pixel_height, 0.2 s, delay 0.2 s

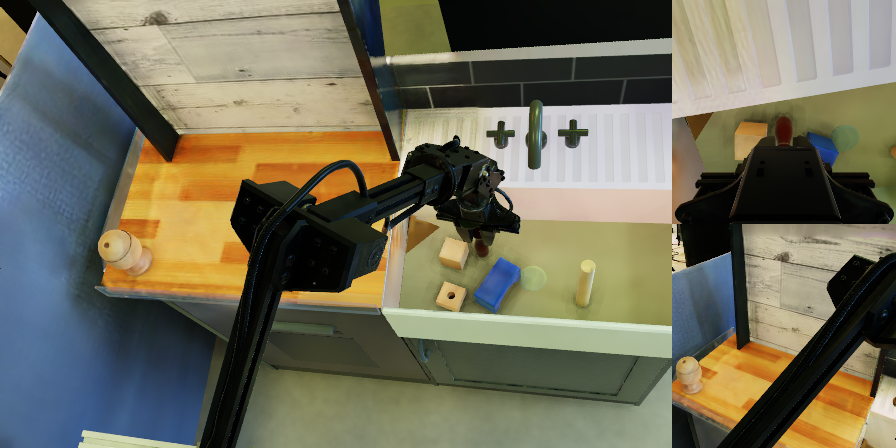R -23 762 342, 1 100 -1, 95 -1 -32, 16. Camera 828, -24 87 43, 97 26 0

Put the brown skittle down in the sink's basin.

R482231065501503500484
